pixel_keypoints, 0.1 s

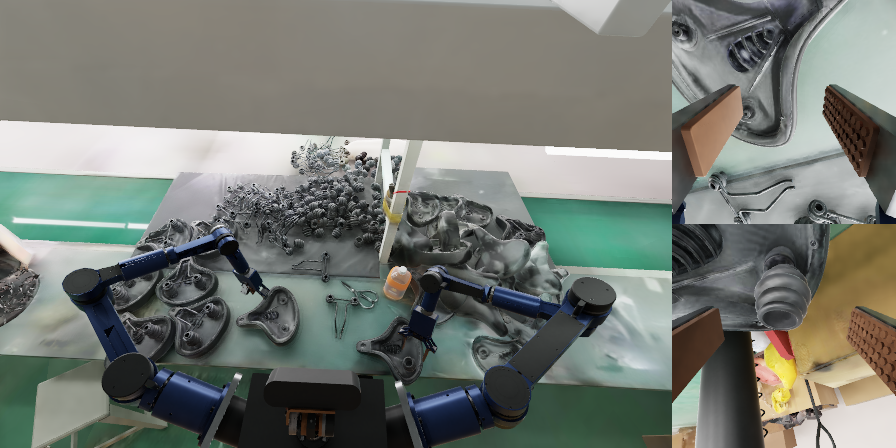R 281 475 1033, -18 94 30, 81 31 -49, 74. L -310 284 1142, 10 65 75, -89 -28 36, 53. Camera 1224, 3 -62 -79

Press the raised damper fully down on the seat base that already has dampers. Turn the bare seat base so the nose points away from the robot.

R580656506563688505585706505 L415585517419602513431611517
